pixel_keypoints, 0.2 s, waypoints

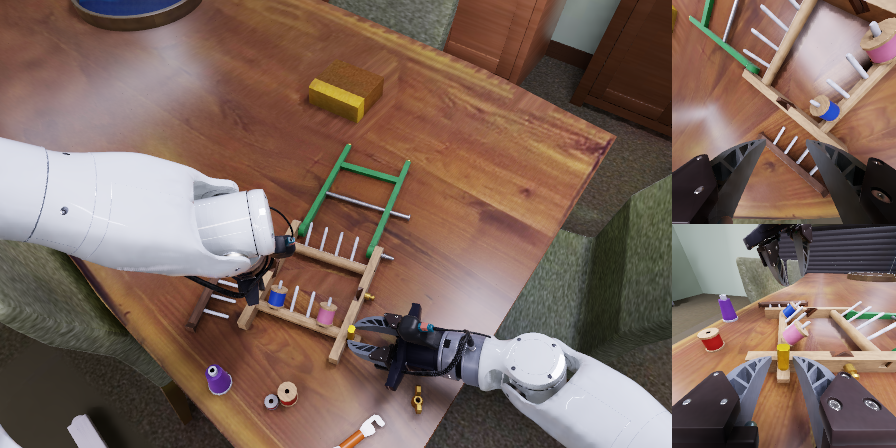R 35 191 804, -87 -6 50, 37 -75 55, 25. L -147 71 813, -7 23 97, 22 95 -21, 46. Camera 804, 0 -59 -81

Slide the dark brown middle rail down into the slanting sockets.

R587686500516685498526647502 L401542494409590494405530495
